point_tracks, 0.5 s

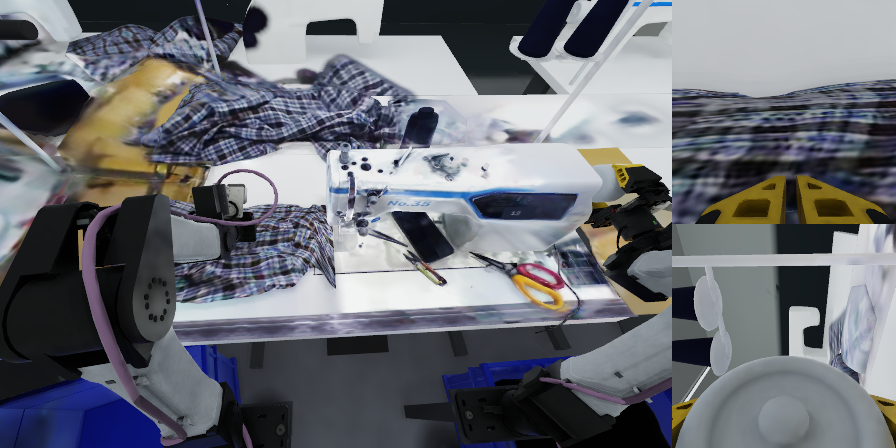R 573 -93 589, -14 -87 48, -3 49 87, 75. L -238 -5 696, -5 -18 98, 100 -2 5, 5. Camera 596, 3 -57 -82
0: (639.4, 229.4, 0.531)
1: (622.5, 165.9, 0.547)
2: (583.5, 193.6, 0.630)
10: (226.7, 231.5, 0.578)
11: (247.8, 221.8, 0.697)
12: (237.8, 222.0, 0.696)

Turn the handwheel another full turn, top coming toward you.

0: (641.1, 233.7, 0.529)
1: (619.2, 169.7, 0.555)
2: (576.4, 206.5, 0.645)
10: (226.7, 231.5, 0.579)
11: (247.7, 221.8, 0.697)
12: (237.9, 222.0, 0.696)
